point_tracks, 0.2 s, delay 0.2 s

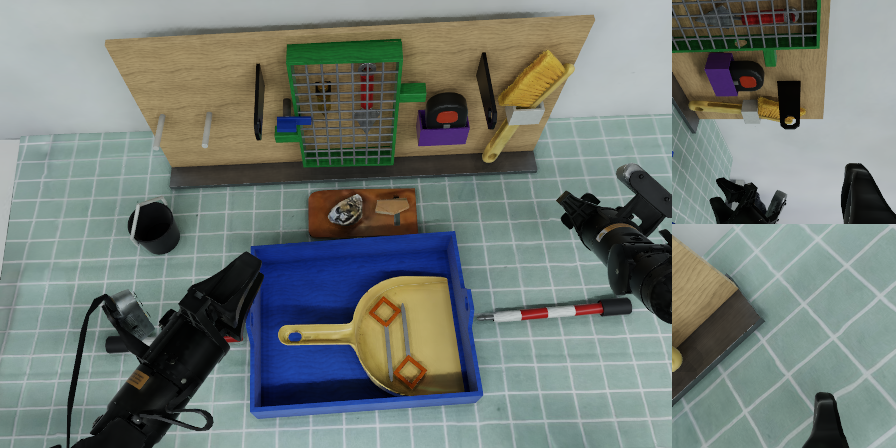R 372 -11 856, 11 -26 96, 77 64 9, 45. L -90 50 592, 52 -73 45, 5 -50 -87, 25. Camera 858, -4 -45 -89
0: (615.7, 240.6, 0.741)
1: (571.0, 202.8, 0.853)
2: (602.9, 230.9, 0.858)
10: (171.9, 371.4, 0.538)
11: (245.7, 263.0, 0.572)
12: (249.5, 281.7, 0.611)

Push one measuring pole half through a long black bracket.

0: (654.8, 253.0, 0.712)
1: (614.5, 251.4, 0.836)
2: (633.6, 295.0, 0.815)
10: (172.1, 371.4, 0.538)
11: (245.9, 262.8, 0.571)
12: (249.8, 282.0, 0.611)
